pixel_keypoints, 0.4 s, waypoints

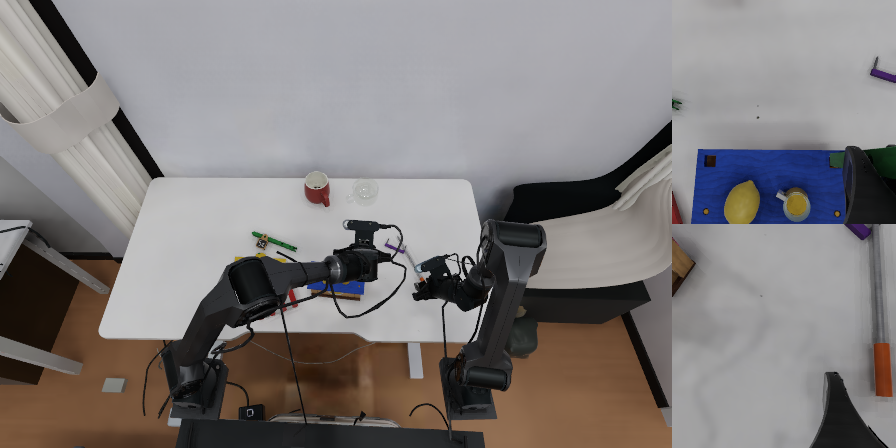R 258 177 1082, -29 4 96, 90 -34 28, 34. L 70 74 996, 6 -6 100, 100 7 -6, 12. Camera 1090, -1 -52 -85

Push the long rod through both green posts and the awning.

R612597516583595518601584516 L526555507529545506523545505
